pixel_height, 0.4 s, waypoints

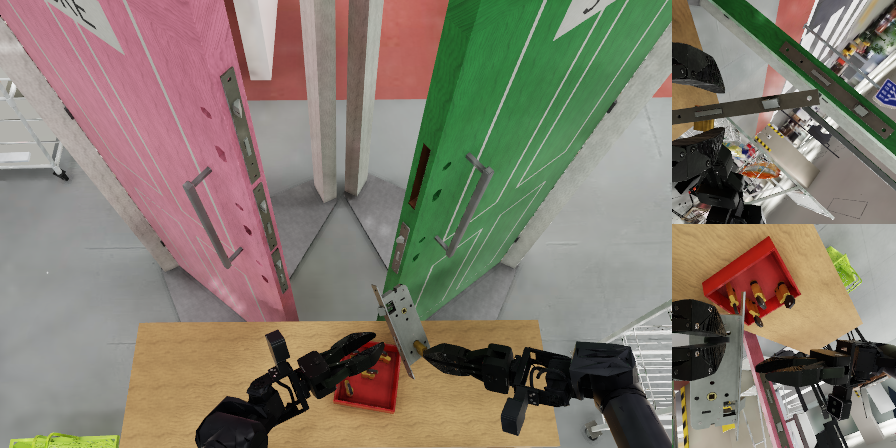R 192 1125 249, -87 41 28, -23 -83 51, 6. L 79 1109 274, 87 6 49, 40 -67 -63, 42. Camera 1148, 0 90 44, 100 0 0

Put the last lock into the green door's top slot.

R430355025500500500494 L376341040500500500501
